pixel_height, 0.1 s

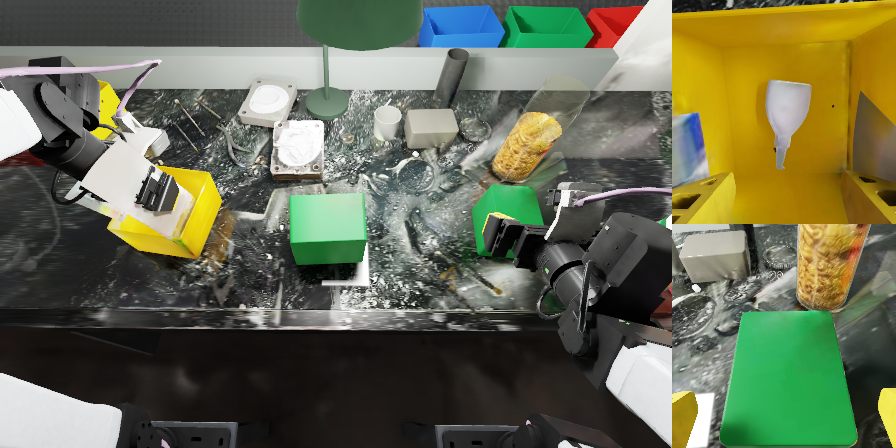R 309 441 258, 8 46 88, 100 0 -9, 94. L -313 445 306, 4 97 22, 98 0 -18, 54. Camera 553, 0 87 50, 100 0 0

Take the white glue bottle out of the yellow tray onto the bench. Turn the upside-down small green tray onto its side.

R530218115508500500500 L152200108499500500499
